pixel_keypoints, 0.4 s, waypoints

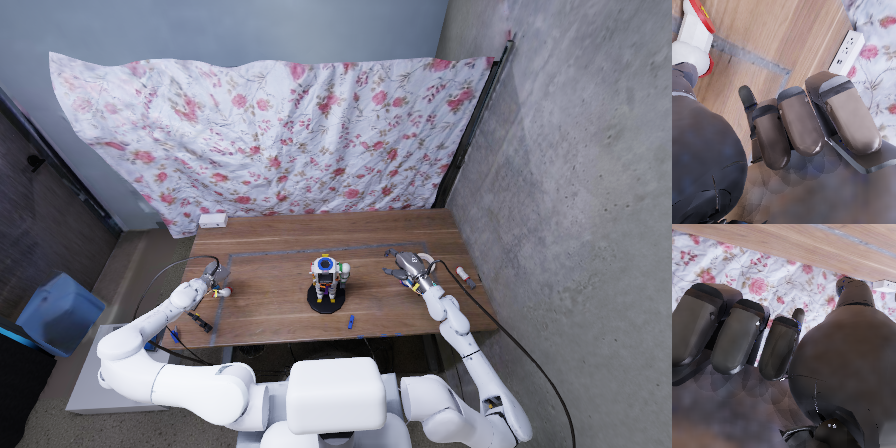R 207 158 1195, -52 13 84, -19 95 -26, 44, tips -49 -128 238, -48 -183 242, -20 -140 138, -1 -142 133, 16 -149 128. L -515 269 1309, -48 47 74, 7 -82 57, 43, tips -88 136 214, -88 192 219, -43 152 124, -25 150 119, -8 162 111. Camera 1284, 1 -65 -76

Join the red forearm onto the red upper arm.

R572557500551544501549571499t500500500i500500500 L392589550387590545383613541t500500500i500499500m500500500
